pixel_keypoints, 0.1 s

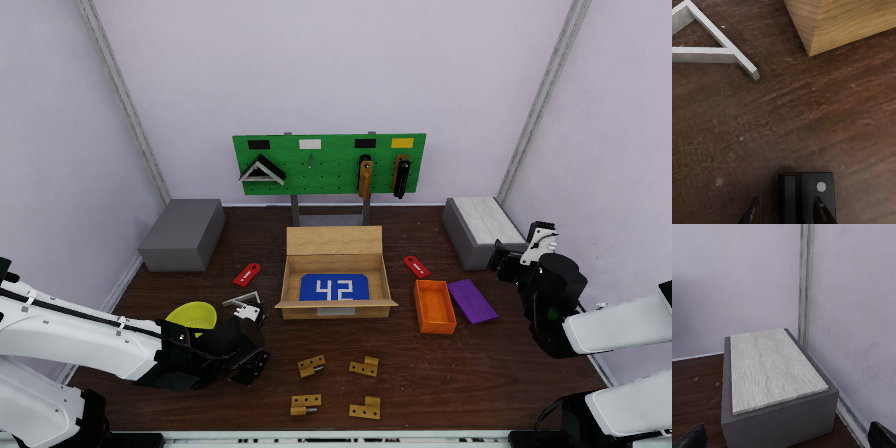R 419 55 714, 26 -55 80, 97 18 -19, 94. L -181 277 671, 18 25 95, 94 22 -24, 32. Camera 664, 0 -77 -63

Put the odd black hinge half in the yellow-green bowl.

R695591500 L388708508426699508409690506
